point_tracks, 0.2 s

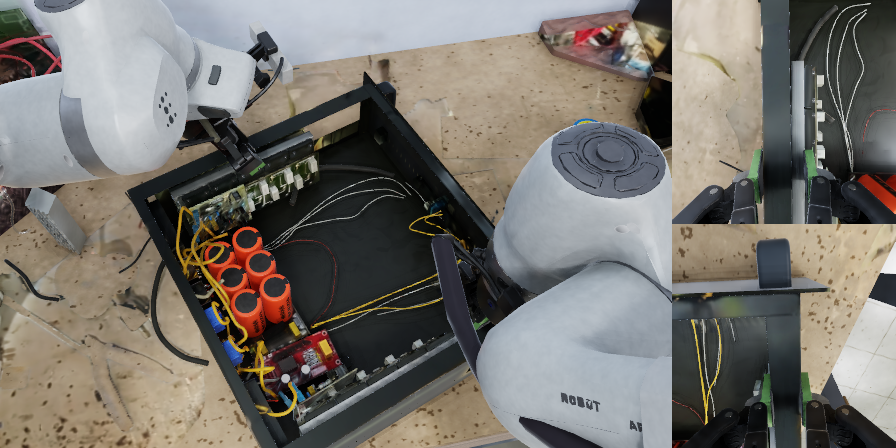R 171 126 691, 0 49 87, 51 75 -42, 25. L -116 -93 809, 29 30 91, 53 74 -41, 37. Camera 771, 0 -49 -87
0: (516.5, 295.3, 0.586)
1: (477.1, 321.1, 0.700)
2: (501.9, 354.3, 0.681)
10: (202.4, 110.3, 0.700)
11: (257.2, 168.2, 0.798)
12: (236.6, 138.0, 0.821)

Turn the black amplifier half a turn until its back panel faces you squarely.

0: (532.2, 267.4, 0.576)
1: (494.7, 303.5, 0.686)
2: (506.4, 318.4, 0.678)
10: (187.3, 96.2, 0.673)
11: (238.3, 146.0, 0.779)
12: (230.5, 135.1, 0.787)
